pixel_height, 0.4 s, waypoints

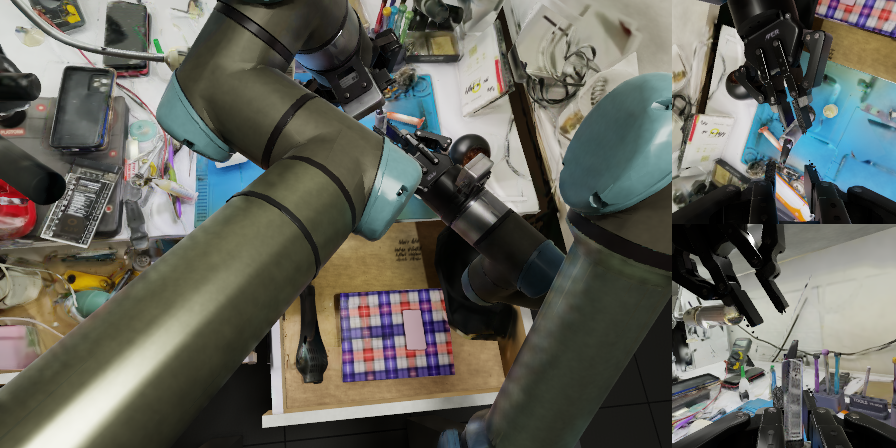R 112 611 359, -68 6 73, 73 11 67, 17. L 72 528 376, 36 90 26, -82 43 -38, 26. Camera 776, 6 94 32, 100 -6 0

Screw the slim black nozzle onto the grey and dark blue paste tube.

R385133165500500500483 L377090244449484524500
